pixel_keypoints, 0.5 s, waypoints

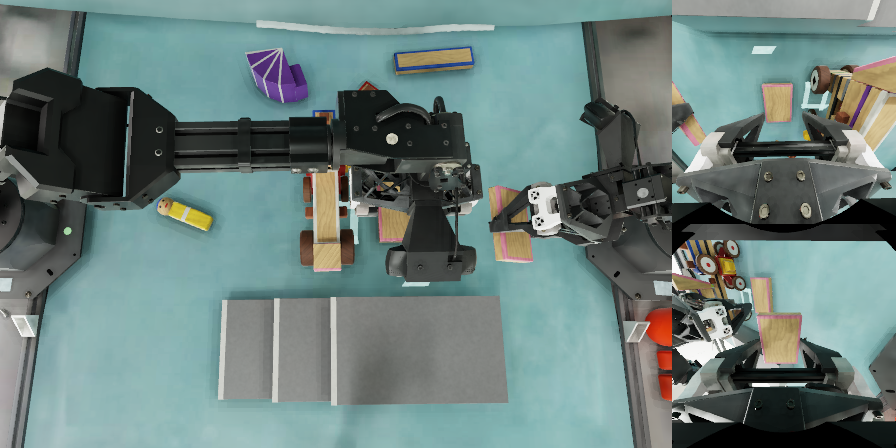R 234 6 584, -61 21 76, 79 11 60, 63. L 87 -29 608, -6 22 97, -100 1 -6, 66. Camera 668, 1 -21 -98

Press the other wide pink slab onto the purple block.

R775476513669506538688510494 L585431560536470552599469546
